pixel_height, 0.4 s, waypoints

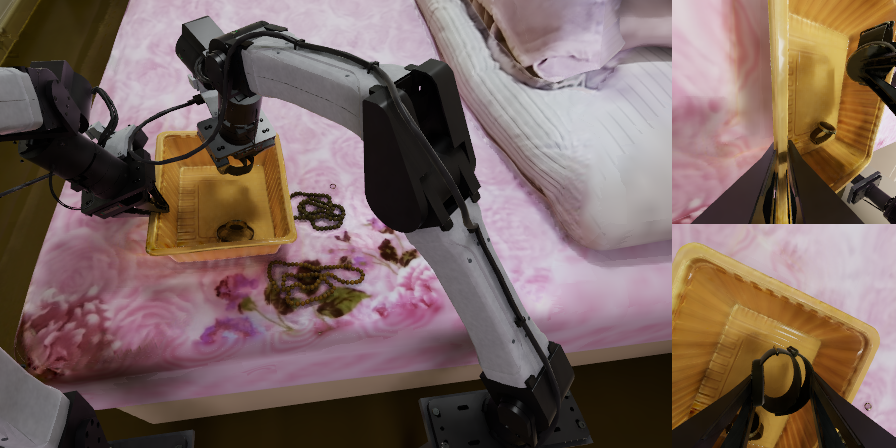R -141 475 499, -21 93 30, 81 -1 59, 54. L -242 482 386, 36 90 24, 89 -40 19, 11. Camera 561, 5 79 61, 100 -7 0

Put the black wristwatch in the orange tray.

R230170054497496499497 L158207079500500500496
